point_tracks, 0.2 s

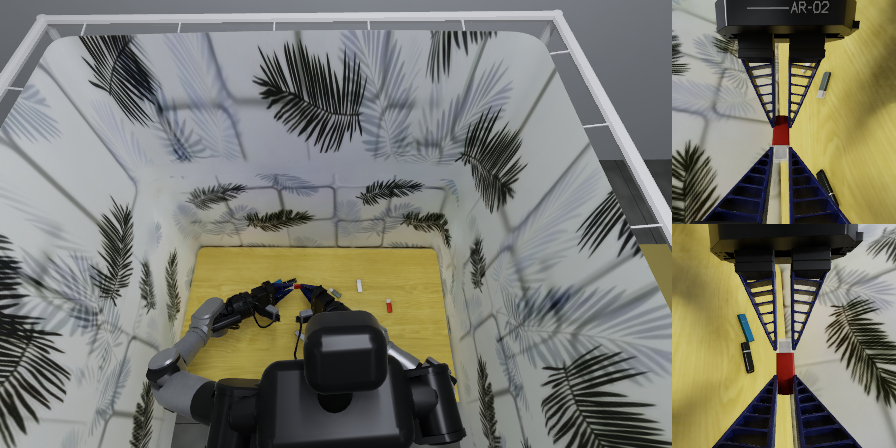R -124 234 1378, -74 -36 57, 5 -87 -49, 17. L -165 234 1375, 85 -22 48, -5 87 49, 17. Camera 1422, 0 -51 -86
0: (325.9, 303.6, 1.310)
1: (302.2, 291.7, 1.387)
2: (302.2, 283.8, 1.369)
10: (260.0, 298.4, 1.317)
11: (291.0, 291.9, 1.384)
12: (290.9, 284.0, 1.365)

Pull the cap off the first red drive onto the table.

0: (325.9, 303.6, 1.310)
1: (302.2, 289.9, 1.383)
2: (302.2, 285.6, 1.373)
10: (260.0, 298.4, 1.317)
11: (291.0, 290.1, 1.379)
12: (291.0, 285.8, 1.369)
